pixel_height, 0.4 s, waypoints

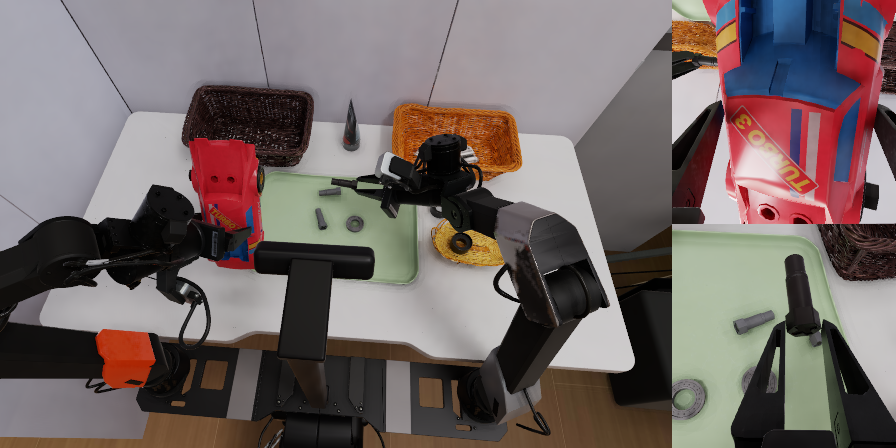R 53 649 453, -85 41 35, 28 -22 93, 21. L -185 575 321, 37 67 65, -92 17 35, 90. Camera 799, 0 87 49, 100 -1 0

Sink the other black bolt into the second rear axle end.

R311179273540479505485 L224224225500500500460
